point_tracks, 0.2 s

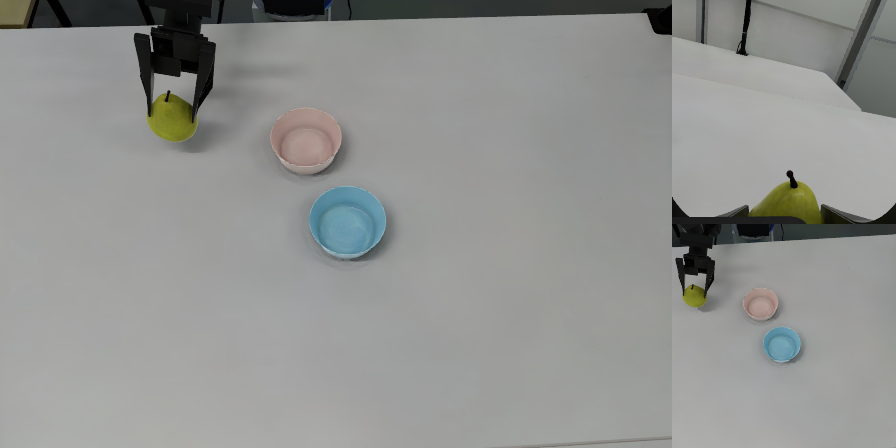R -256 -176 803, -3 95 -30, -97 -11 -24, 60. Camera 755, 2 -43 -90
0: (182.1, 47.1, 0.839)
1: (198.9, 116.0, 0.812)
2: (145.9, 107.8, 0.793)

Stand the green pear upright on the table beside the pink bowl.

0: (179.6, 54.3, 0.850)
1: (167.5, 114.1, 0.799)
2: (142.2, 108.0, 0.798)
